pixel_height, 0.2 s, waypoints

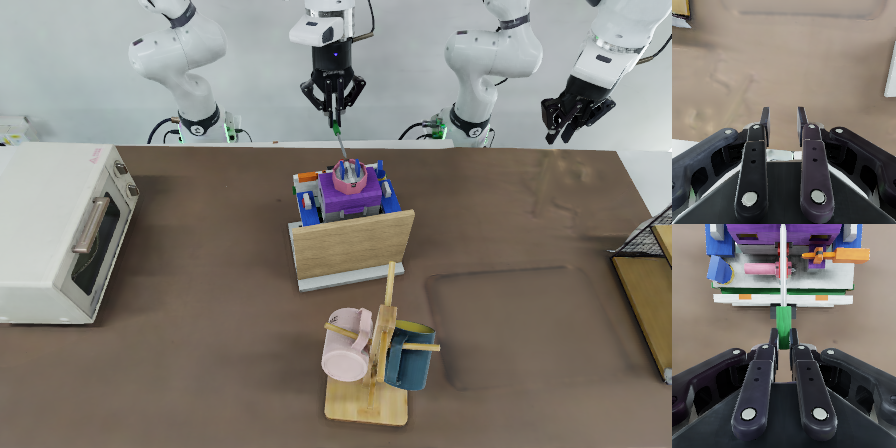R 10 588 686, 6 96 -26, -98 0 -22, 12. L 456 568 628, 0 100 0, -99 0 -12, 28. Camera 884, 2 81 58, 100 -2 0

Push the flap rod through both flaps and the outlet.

R335121297501501500488 L559136316500500500499
